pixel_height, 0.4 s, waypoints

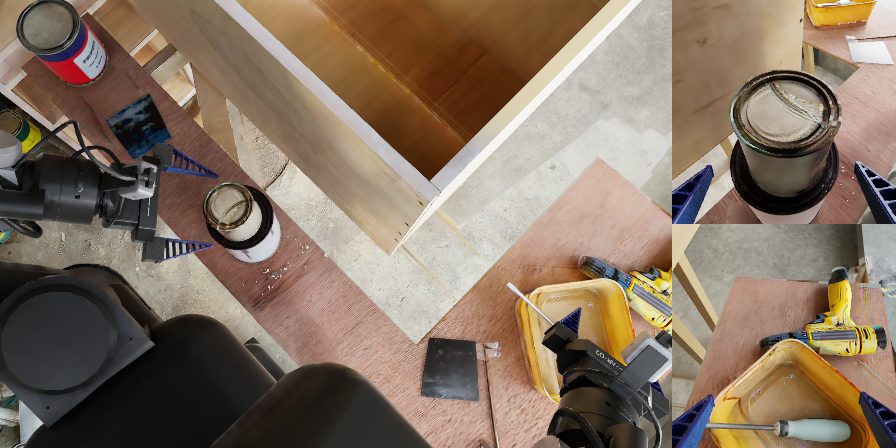R 386 798 12, 48 60 64, 80 -1 -60, 103. L -187 800 194, 89 46 -2, -2 0 -100, 103. Camera 985, 0 98 21, 100 0 0

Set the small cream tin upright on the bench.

L231211187500500499495
